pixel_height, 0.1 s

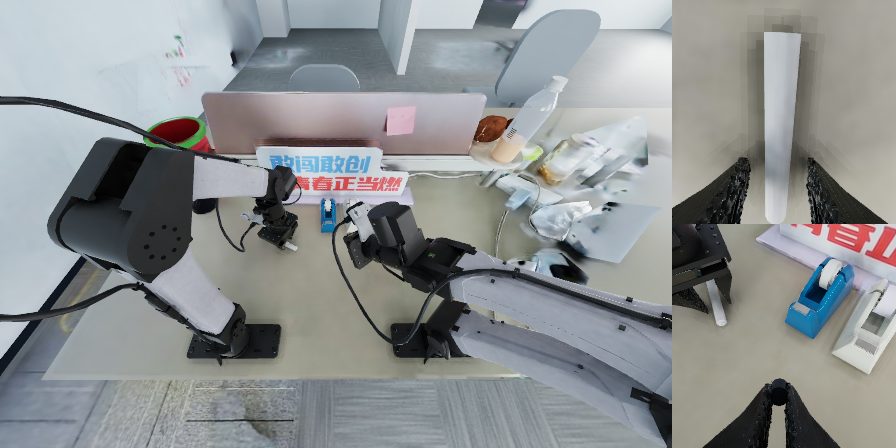R 33 459 278, -52 63 57, 78 9 61, 11. L -156 552 326, -1 100 -1, 45 1 89, 39. Camera 567, 0 81 58, 100 0 0

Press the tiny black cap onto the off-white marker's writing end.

R349240107500500500489 L284241019500499500501
